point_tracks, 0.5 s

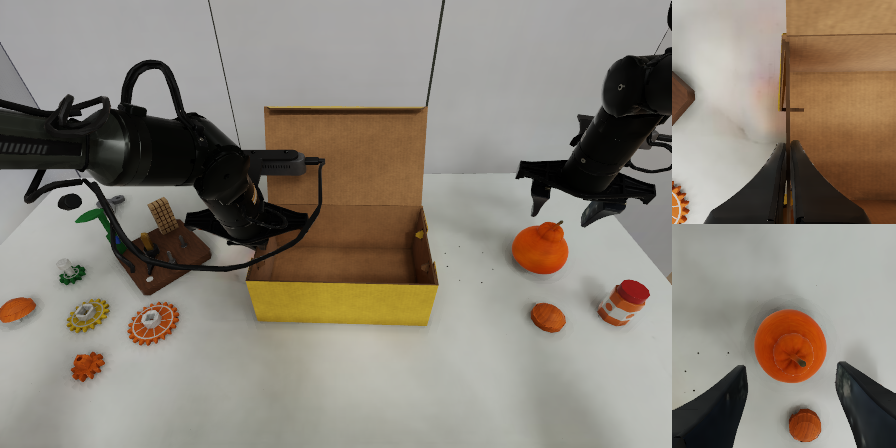R 347 -20 555, 11 55 82, 92 25 -29, 63. L -117 26 551, 4 41 91, 100 1 -5, 3. Camera 491, -2 -73 -68
0: (599.4, 155.4, 0.456)
1: (531.7, 204.5, 0.567)
2: (591.5, 217.3, 0.542)
10: (237.1, 204.7, 0.441)
11: (267.1, 240.8, 0.550)
12: (252.6, 240.6, 0.551)

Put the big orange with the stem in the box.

0: (599.5, 155.2, 0.456)
1: (531.3, 204.2, 0.567)
2: (591.9, 217.3, 0.542)
10: (237.1, 203.0, 0.441)
11: (276.1, 240.6, 0.549)
12: (243.5, 240.1, 0.551)
